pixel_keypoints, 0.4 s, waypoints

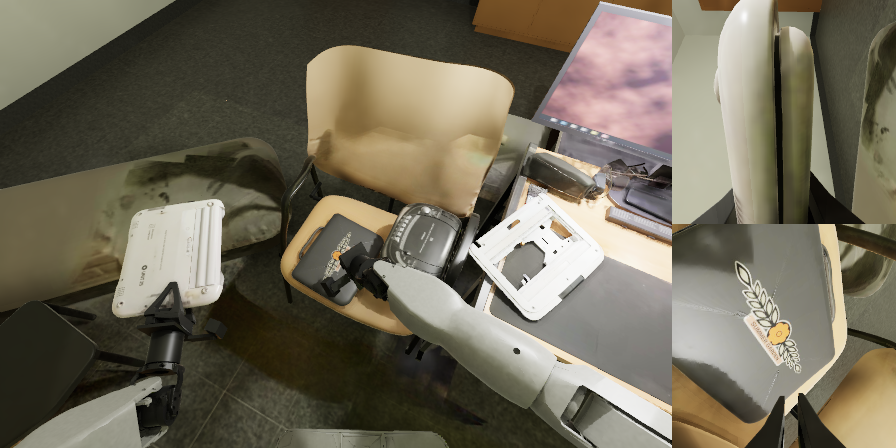R 32 98 894, -31 -7 95, -48 -85 -22, 8. L -324 135 675, -9 -82 56, 2 56 83, 29. Base. Camera 686, -1 -54 -84

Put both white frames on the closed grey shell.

R553553440525544439517527423 L330690500344602482340595518 B500500500
